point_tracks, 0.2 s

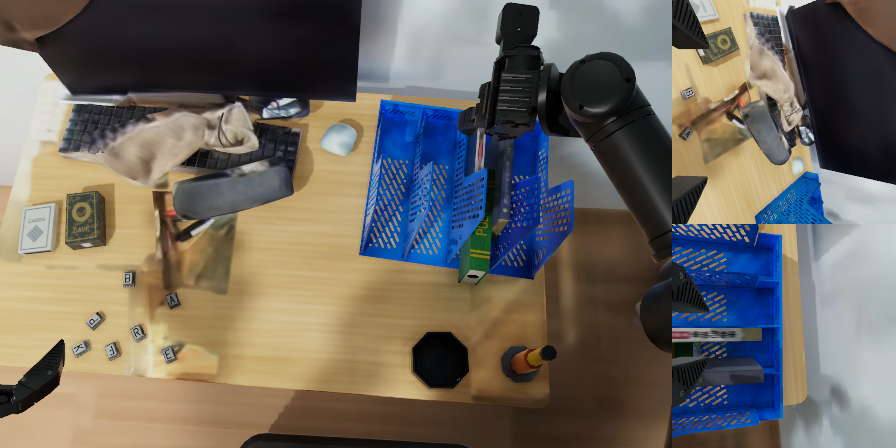R 245 -154 973, 4 5 100, 99 14 -5, 42. L -390 125 772, 32 -49 81, 92 38 -13, 108. Camera 1071, 0 -34 -94
0: (503.1, 112.3, 0.854)
1: (467.0, 127.4, 0.975)
2: (504.8, 132.2, 0.972)
10: (-42.5, 386.8, 0.676)
11: (77.1, 340.7, 0.764)
12: (-6.5, 301.0, 0.781)

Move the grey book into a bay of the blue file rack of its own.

0: (498.2, 115.2, 0.883)
1: (463.6, 129.5, 1.005)
2: (500.3, 134.1, 1.002)
